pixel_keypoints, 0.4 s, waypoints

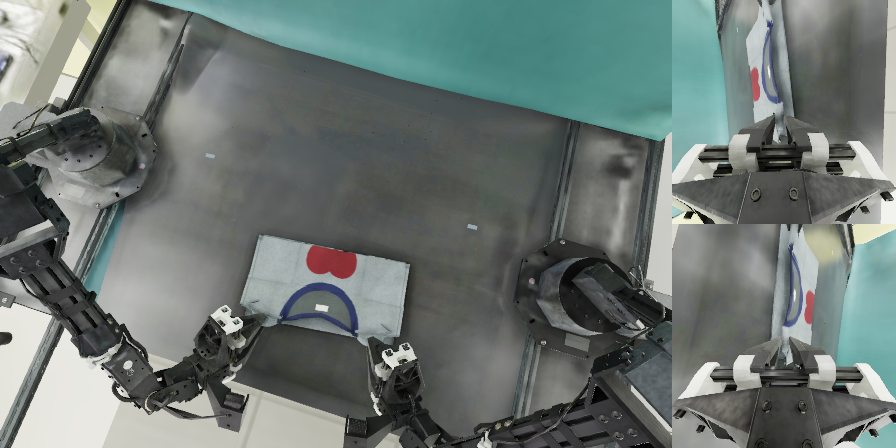R 63 215 722, -41 -53 74, 4 -82 -57, 11. L -137 178 733, 65 -32 69, -23 78 58, 12. Camera 804, 1 -23 -97

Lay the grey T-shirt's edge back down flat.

R572770497535687492536676500 L365707493424657487425646496
